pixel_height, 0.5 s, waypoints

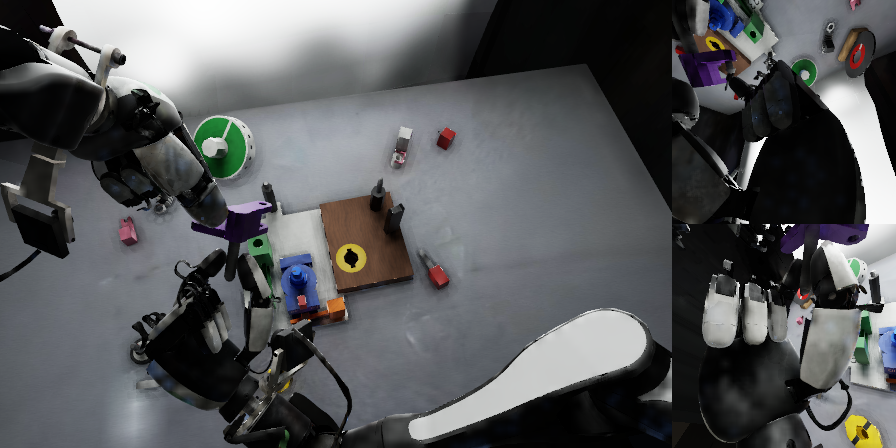R -113 440 165, 10 11 99, 97 20 -12, 10, tips 44 91 66, 45 55 71, 27 74 4, 40 74 -9, 51 73 -27. L -125 386 204, 88 48 -6, -31 64 70, 35, tips 35 -103 70, 35 -43 72, 12 -75 5, 24 -77 -10, 38 -77 -26. Camera 640, 0 90 43, 100 0 0

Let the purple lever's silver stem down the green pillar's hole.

R232260201500500500490t500500500i500500500 L238223233499500500505t500500500i500499500
